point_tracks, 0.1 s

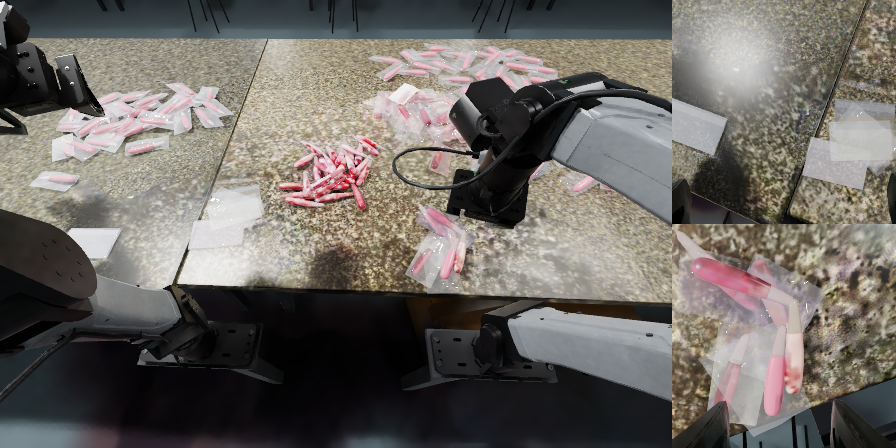R 238 -12 489, 16 39 91, 93 25 -27, 50. L -389 -150 387, -16 9 98, 93 -31 18, 98. Camera 548, -2 -55 -83
0: (496.4, 181.4, 0.380)
1: (450.6, 212.6, 0.498)
2: (493.1, 222.3, 0.479)
10: (-47.1, 57.9, 0.269)
11: (102.3, 106.5, 0.397)
12: (7.9, 127.1, 0.376)

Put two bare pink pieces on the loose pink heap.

0: (496.4, 195.4, 0.374)
1: (450.6, 226.5, 0.490)
2: (492.8, 238.7, 0.469)
10: (-47.0, 57.9, 0.269)
11: (102.4, 106.5, 0.397)
12: (7.9, 127.1, 0.377)
